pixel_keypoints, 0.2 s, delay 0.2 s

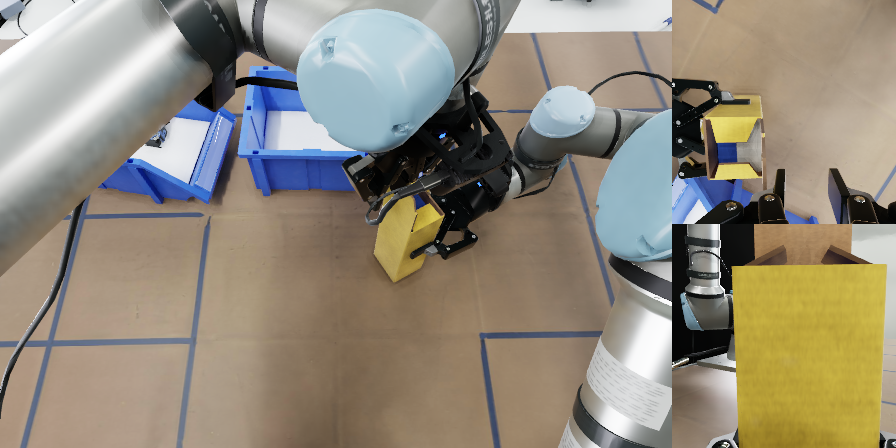R 104 20 717, -86 46 -24, -52 -77 38, 68. L 61 -36 546, -11 50 86, -85 39 -34, 33. Camera 771, 0 -44 -90

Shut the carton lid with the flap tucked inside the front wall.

R624469502577544506552494496 L573360508530472505567446508
